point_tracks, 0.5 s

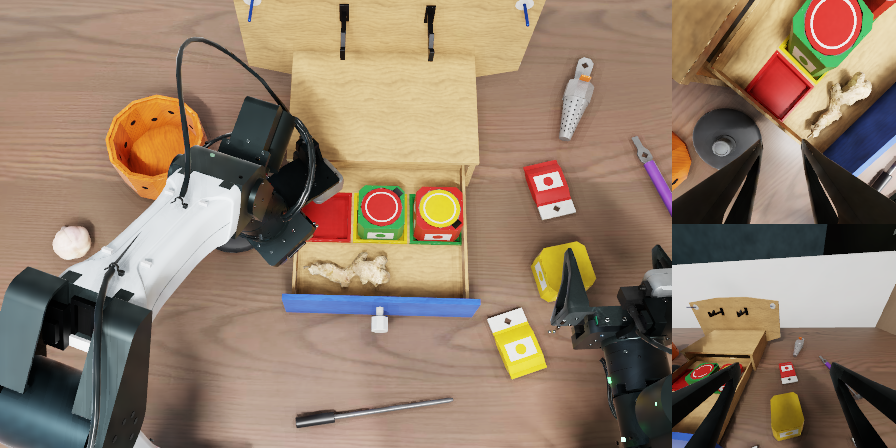R 294 37 751, -4 -91 42, 100 -3 2, 91. L -61 9 892, 23 20 95, 65 70 -30, 41. Camera 915, -2 -35 -94
0: (638.8, 371.7, 0.701)
1: (561.8, 260.6, 0.750)
2: (666.0, 256.9, 0.752)
10: (255.0, 210.1, 0.778)
11: (302.7, 248.0, 0.883)
12: (272.3, 213.9, 0.901)

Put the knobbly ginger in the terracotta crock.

0: (638.8, 371.7, 0.701)
1: (561.9, 260.5, 0.749)
2: (666.0, 256.8, 0.752)
10: (298.9, 232.1, 0.765)
11: (339.7, 284.6, 0.861)
12: (335.1, 237.5, 0.883)
